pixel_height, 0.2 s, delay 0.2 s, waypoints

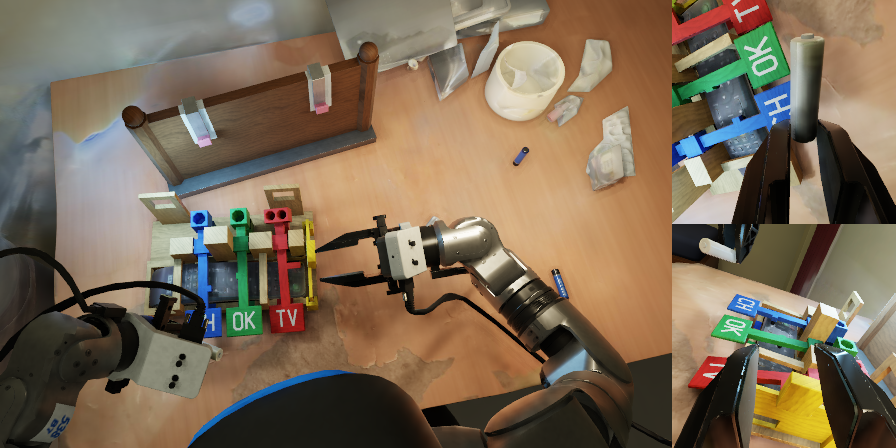R -11 577 161, -98 12 -15, -18 -33 93, 30. L -174 587 71, 33 93 14, -30 25 -92, 13. Camera 687, 0 94 34, 100 0 0

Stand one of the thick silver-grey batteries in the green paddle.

R322274136526486525501 L205298138518492465487
